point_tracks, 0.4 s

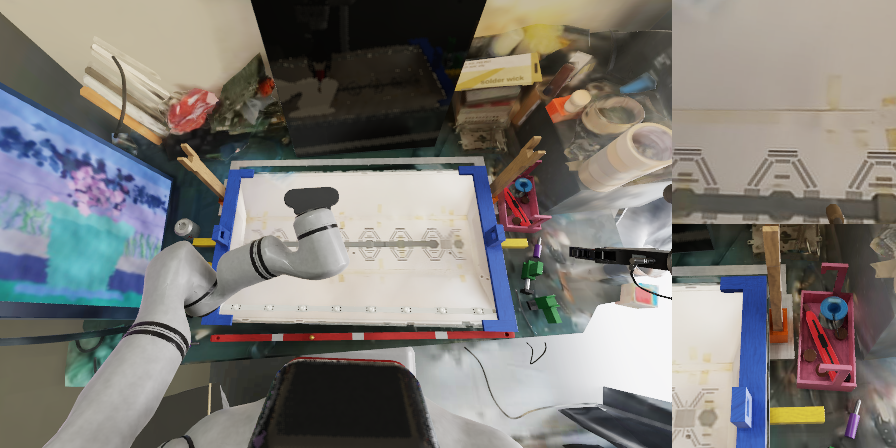R 461 50 494, 6 1 100, 100 0 -6, 53. L -32 65 695, -4 15 99, 100 1 4, 32. Camera 750, -6 -35 -94
0: (672.7, 260.7, 0.374)
1: (573.8, 252.3, 0.496)
2: (617.2, 252.4, 0.491)
10: (322.6, 246.5, 0.577)
11: (333.6, 249.8, 0.696)
12: (312.6, 249.7, 0.694)

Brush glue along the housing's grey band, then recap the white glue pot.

0: (672.9, 260.8, 0.374)
1: (573.9, 252.4, 0.496)
2: (617.3, 252.5, 0.491)
10: (341.4, 247.6, 0.572)
11: (349.0, 250.7, 0.691)
12: (330.3, 250.2, 0.691)
